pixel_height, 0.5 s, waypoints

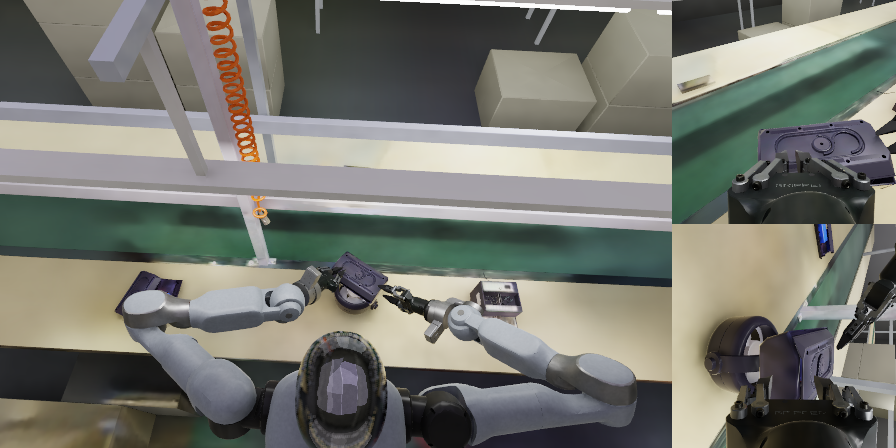R 181 1220 477, -71 48 51, -38 -88 30, 51. L 48 1194 544, 54 58 60, 74 0 -67, 12. Camera 1412, 2 86 52, 100 -2 0

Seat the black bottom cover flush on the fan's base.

R382293178498501500502 L343269225501500500501
